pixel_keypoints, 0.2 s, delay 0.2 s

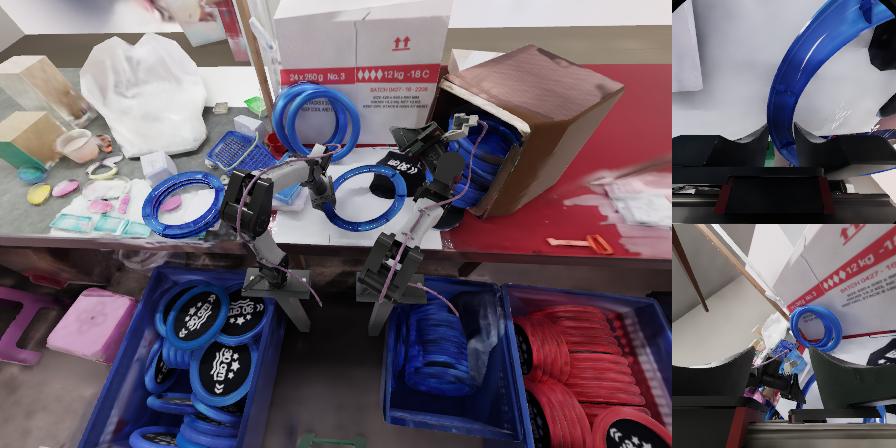R 180 -248 729, -43 -87 24, 57 -6 82, 86. L -27 -62 981, 25 30 92, 95 -26 -18, 38. Camera 866, -4 -53 -85

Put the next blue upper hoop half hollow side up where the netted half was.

R589415494558354487573367497 L485469526489486534483486522
